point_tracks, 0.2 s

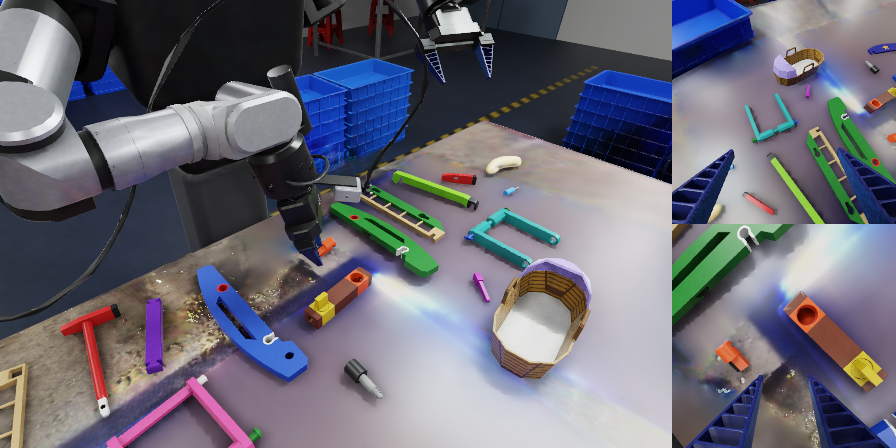R -30 50 729, 33 68 65, 5 68 -74, 47. L 264 -300 824, 24 93 -27, -96 18 -23, 103. Camera 550, 0 -80 -60
0: (293.1, 204.0, 0.650)
1: (319.2, 238.6, 0.753)
2: (319.9, 265.8, 0.704)
10: (447.1, 29.3, 0.856)
11: (438.6, 79.8, 0.810)
12: (492.1, 73.7, 0.838)

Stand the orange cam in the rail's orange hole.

0: (286.1, 201.6, 0.672)
1: (311.9, 230.7, 0.781)
2: (321.9, 254.9, 0.732)
